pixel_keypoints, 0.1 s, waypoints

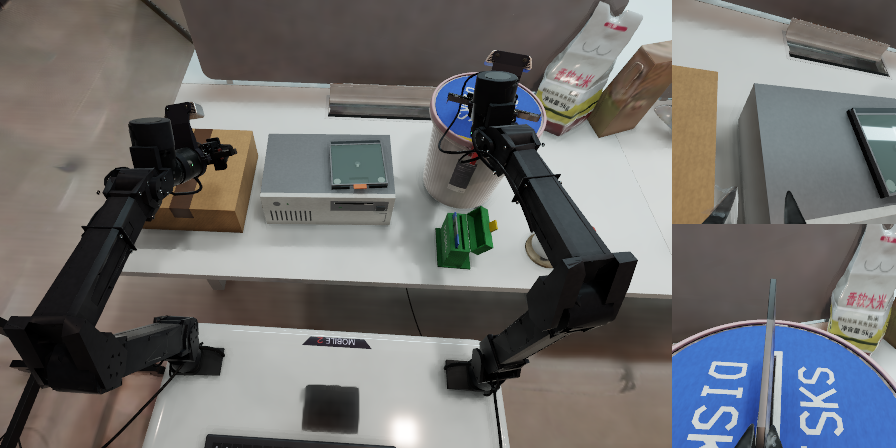R 319 -261 796, 36 -58 73, 93 32 -21, 3. L -232 -153 807, 36 -39 85, 92 -3 -40, 23. Camera 864, 1 -54 -84

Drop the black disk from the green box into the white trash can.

R651349516651313514660316516 L346411500397386498378390501
